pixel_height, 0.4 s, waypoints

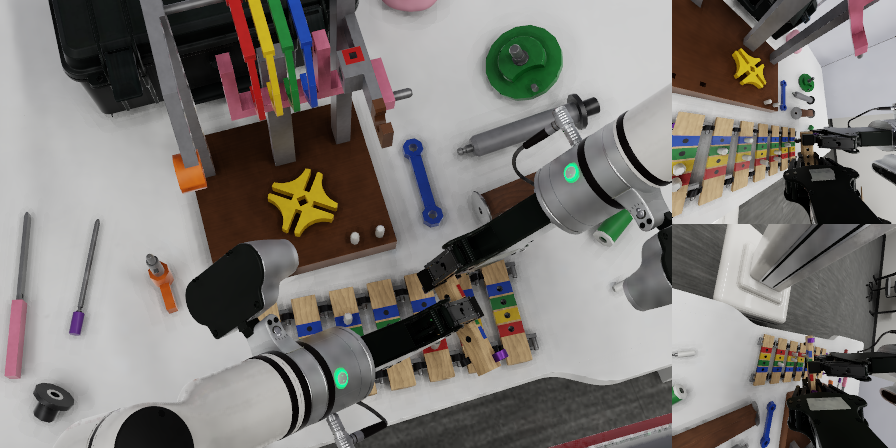R 90 739 220, -58 79 -19, -69 -60 -40, 18. L 100 741 183, 68 61 41, 59 -79 19, 23. Camera 822, 0 94 34, 100 0 0

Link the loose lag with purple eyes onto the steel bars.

R442274083501500499482 L455318080500500500486
